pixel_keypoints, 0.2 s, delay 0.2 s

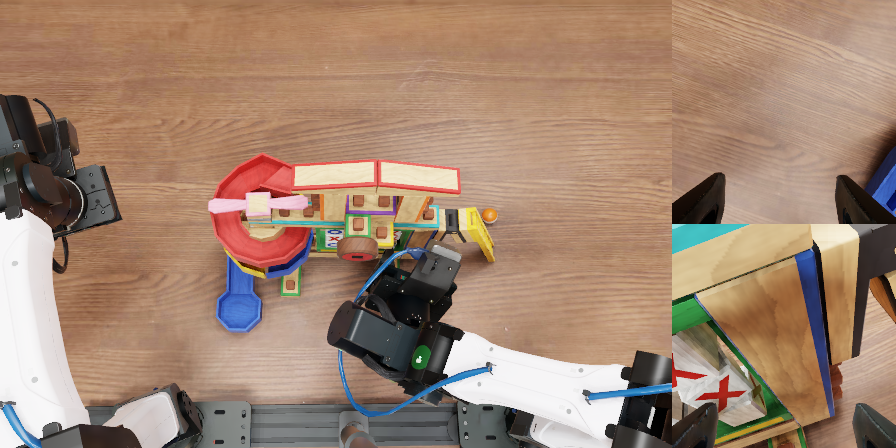R 108 49 822, 12 -65 75, 93 34 14, 65. L -317 -22 726, -10 1 99, 95 -30 10, 53. Camera 910, 2 -31 -95

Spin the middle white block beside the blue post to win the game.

R568644501546535501596563500 L218468500284462501224489500
